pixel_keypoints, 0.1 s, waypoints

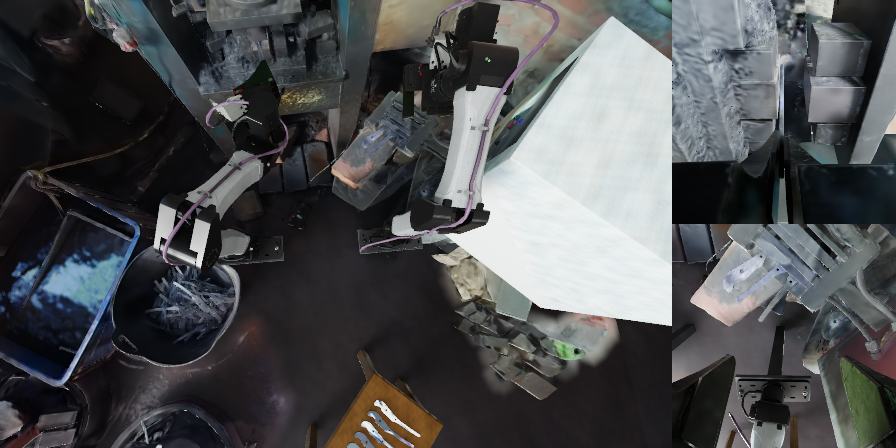R 210 -271 651, -10 -28 96, 99 -8 8, 87. L -183 -391 670, -37 -91 17, 3 -20 -98, 3. Camera 1335, 5 -17 -98

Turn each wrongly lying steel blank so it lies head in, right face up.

R610322500 L443327508427264515428272504
